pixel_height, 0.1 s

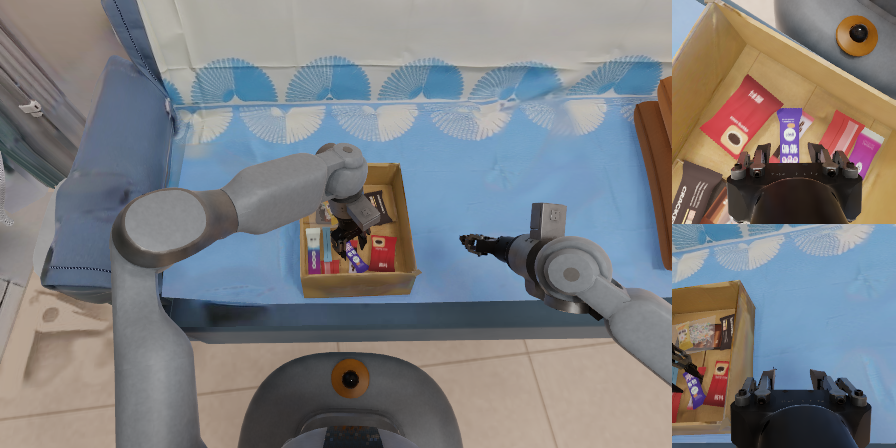R 276 790 315, -18 85 50, 98 21 -1, 45. L 21 920 334, 8 98 -21, -83 -5 -56, 50. Camera 966, -2 91 41, 100 2 0

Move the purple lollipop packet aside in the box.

R472239176500500500499 L353255037500500501500
